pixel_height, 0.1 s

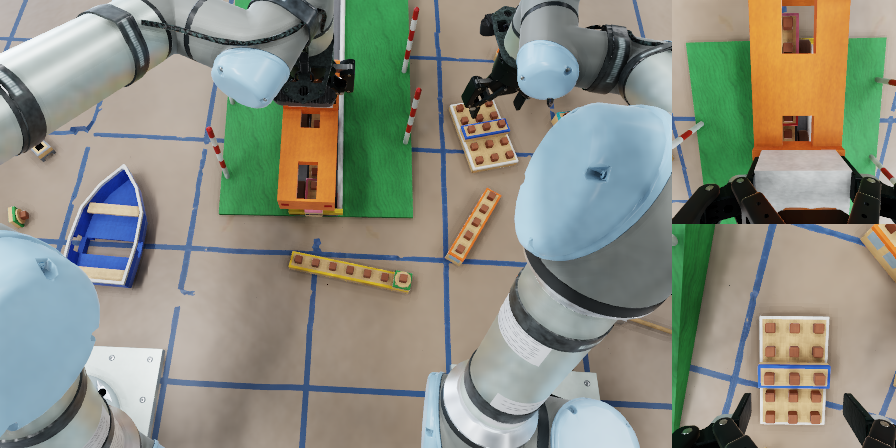R 314 809 582, 0 100 0, 98 0 21, 87. L -34 709 534, 0 99 15, -100 -1 3, 77. Camera 900, 1 92 39, 100 -1 0

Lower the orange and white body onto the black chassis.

R494111091500500500501 L315102184500500500460
